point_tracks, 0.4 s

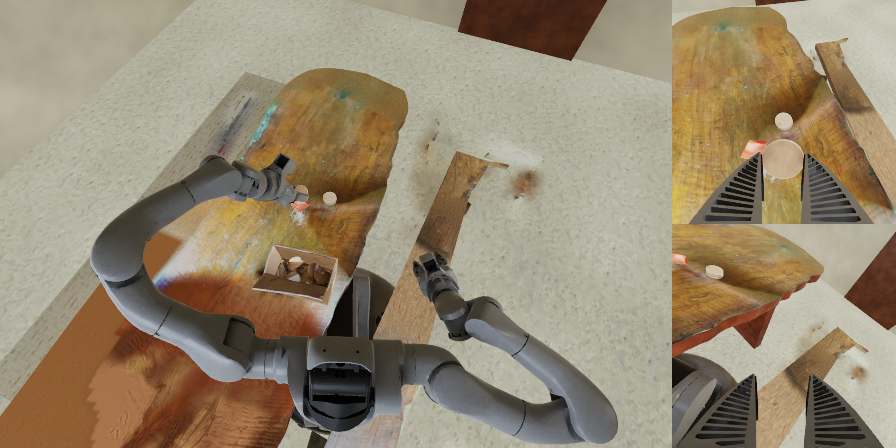R 281 112 1241, 1 -31 95, 89 -43 -15, 59. L -116 -97 1265, 33 2 94, 81 51 -30, 46. Camera 1259, 1 -51 -86
0: (435.2, 276.9, 1.127)
1: (414.7, 265.2, 1.247)
2: (438.2, 254.7, 1.235)
10: (281.8, 189.3, 1.152)
11: (307.4, 198.4, 1.255)
12: (291.1, 188.3, 1.275)

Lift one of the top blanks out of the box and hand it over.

0: (435.2, 276.9, 1.127)
1: (414.5, 265.2, 1.247)
2: (438.4, 254.6, 1.235)
10: (281.3, 189.8, 1.154)
11: (306.7, 198.8, 1.258)
12: (290.8, 189.0, 1.277)
